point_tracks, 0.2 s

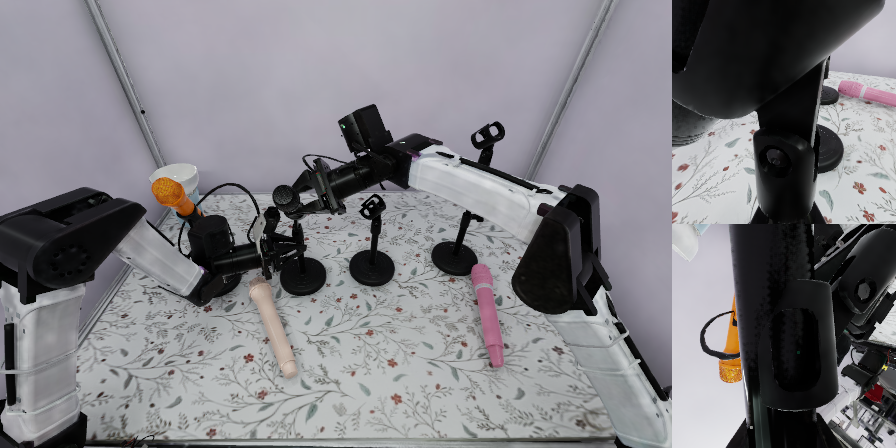R -84 -38 575, -90 37 22, 34 93 -13, 35. L -83 49 679, 92 -18 34, 38 58 -72, 16. Camera 579, -1 -77 -64
0: (349.4, 179.0, 0.549)
1: (287.2, 190.9, 0.579)
2: (296.5, 217.4, 0.572)
10: (244.3, 257.7, 0.638)
11: (301.5, 251.1, 0.666)
12: (296.8, 241.0, 0.692)

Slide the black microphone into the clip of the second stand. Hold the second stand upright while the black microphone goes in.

0: (349.9, 180.5, 0.567)
1: (292.3, 199.1, 0.596)
2: (295.5, 208.6, 0.594)
10: (244.3, 257.7, 0.638)
11: (300.4, 248.8, 0.672)
12: (297.8, 243.2, 0.686)
